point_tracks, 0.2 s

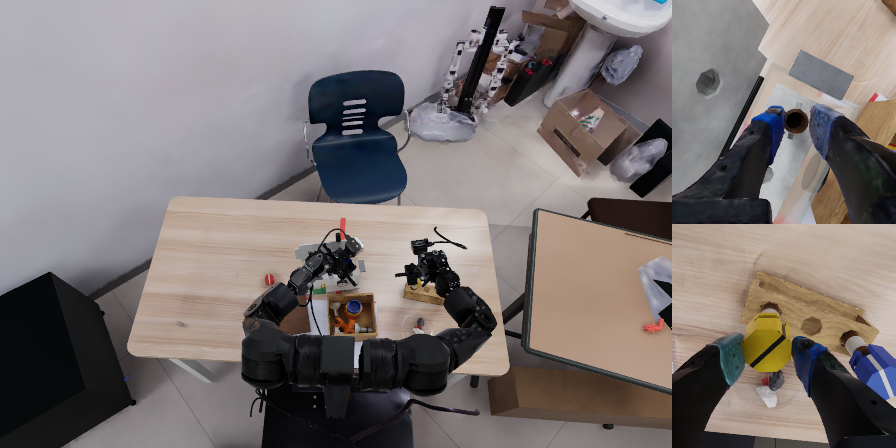R 255 173 1300, -4 36 93, 99 -11 9, 29. L 49 130 1310, 49 11 87, 58 71 -41, 16. Camera 1324, 1 -50 -86
0: (426.4, 269.0, 1.188)
1: (409.5, 279.7, 1.298)
2: (424.6, 277.9, 1.302)
10: (332.9, 264.1, 1.206)
11: (355.0, 269.2, 1.303)
12: (348.2, 260.6, 1.317)

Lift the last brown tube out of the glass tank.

0: (426.5, 268.9, 1.188)
1: (411.7, 279.4, 1.298)
2: (422.6, 278.1, 1.301)
10: (332.8, 263.7, 1.204)
11: (354.0, 266.4, 1.303)
12: (349.4, 260.7, 1.313)
